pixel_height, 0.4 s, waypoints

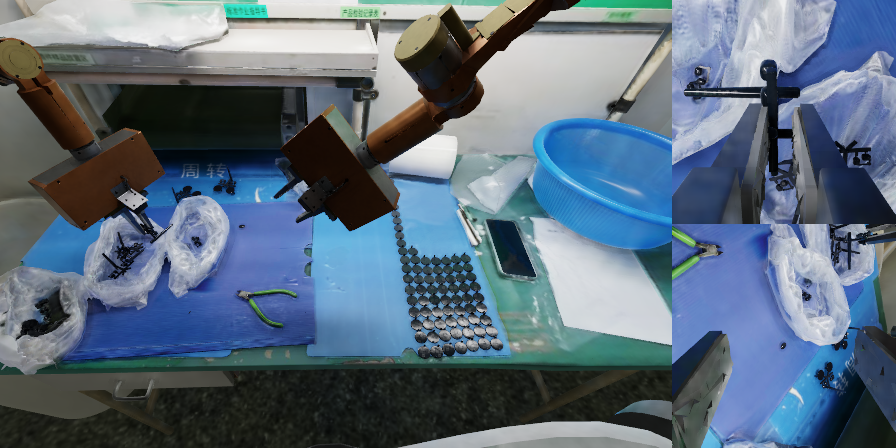R -62 359 364, -70 70 11, -64 -69 35, 43. L -343 440 387, 14 99 -7, -48 1 -88, 7. Base. Head -10 48. Camera 582, 1 74 67, 100 -2 0

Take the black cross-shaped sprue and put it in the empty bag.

R292204223500500500499 L105223149504456518493 B500500500 E500499
